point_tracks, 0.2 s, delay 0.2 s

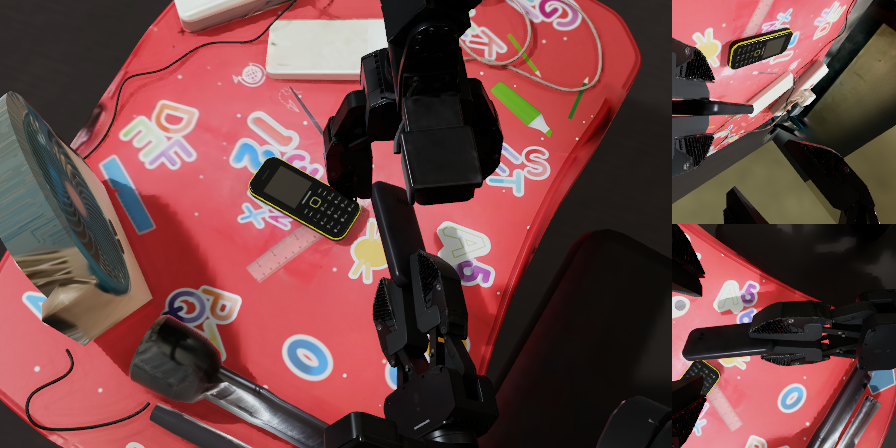R 66 -29 916, 3 54 84, -99 10 -3, 69. L 68 46 956, -15 -82 55, 63 -51 -59, 14. Camera 985, 0 -39 -92
0: (414.5, 105.4, 0.815)
1: (460.8, 186.2, 0.917)
2: (360.0, 196.7, 0.915)
10: (436.7, 393.7, 0.890)
11: (422.8, 265.7, 0.946)
12: (398.2, 283.2, 0.966)

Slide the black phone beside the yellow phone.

0: (413.2, 103.3, 0.816)
1: (460.0, 184.4, 0.918)
2: (358.4, 194.5, 0.916)
10: (440.7, 392.6, 0.892)
11: (425.5, 271.7, 0.957)
12: (404.1, 274.7, 0.956)
